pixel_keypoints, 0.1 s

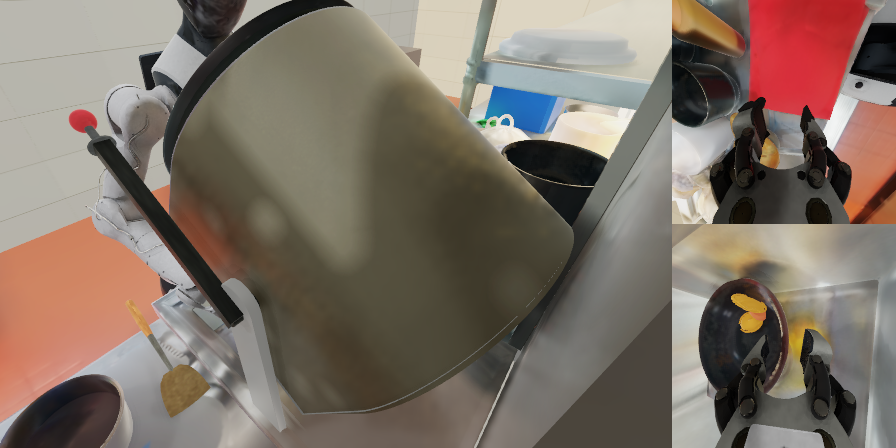R -172 313 904, 73 64 25, -54 76 -36, 45. L 108 -267 1125, -3 99 16, -88 -10 47, 45. Camera 846, 0 -80 -60

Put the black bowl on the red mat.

R405633502446656500432683503 L533329500522384502541384498
